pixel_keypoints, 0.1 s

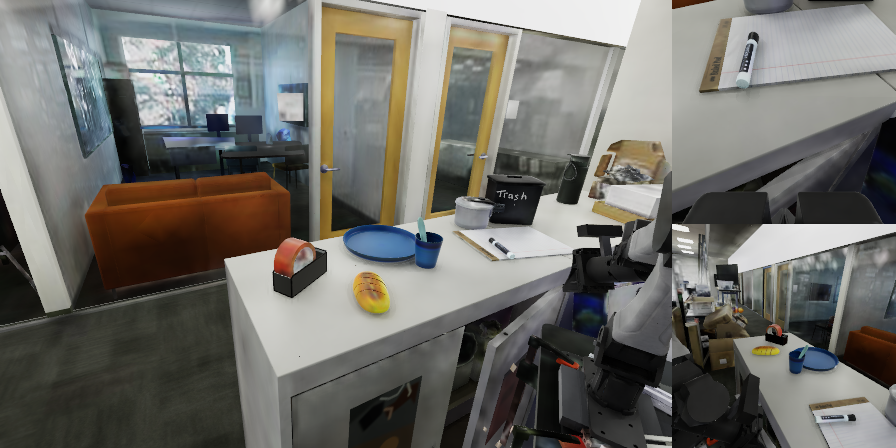R 577 164 811, -13 19 97, 99 4 13, 0. Camera 434, 2 -93 -37

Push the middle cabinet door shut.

R777620517728616514735616514
